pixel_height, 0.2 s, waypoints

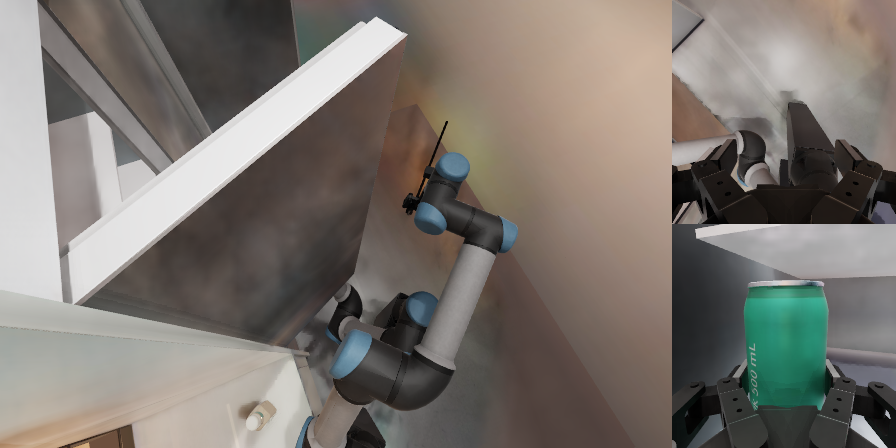R -425 1133 96, -75 0 -66, -66 0 75, 59. L 277 940 419, 0 100 0, 95 0 -31, 85. Camera 1546, 0 92 38, 100 0 0

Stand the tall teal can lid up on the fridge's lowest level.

R210327409500500500460 L423216605501499500501
